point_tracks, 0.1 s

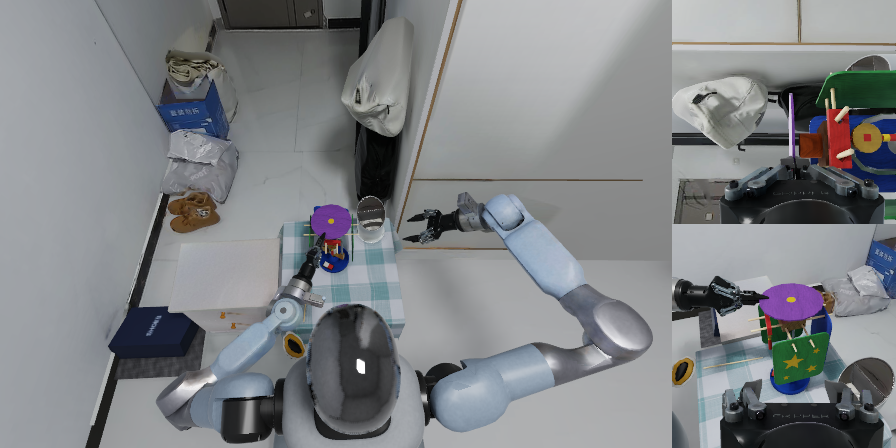R 226 18 1126, -72 17 67, 29 -81 51, 69. L -40 37 1200, 36 -80 48, 2 52 85, 3. Camera 1327, -2 -54 -84
0: (441.9, 223.5, 1.045)
1: (404.4, 241.5, 1.103)
2: (409.5, 218.5, 1.149)
10: (310.1, 265.2, 1.143)
11: (324.3, 236.6, 1.210)
12: (324.0, 233.2, 1.191)

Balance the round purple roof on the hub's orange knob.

0: (441.9, 223.4, 1.045)
1: (404.4, 241.5, 1.103)
2: (409.6, 218.3, 1.149)
10: (310.3, 265.8, 1.147)
11: (324.5, 237.1, 1.213)
12: (324.2, 234.2, 1.196)
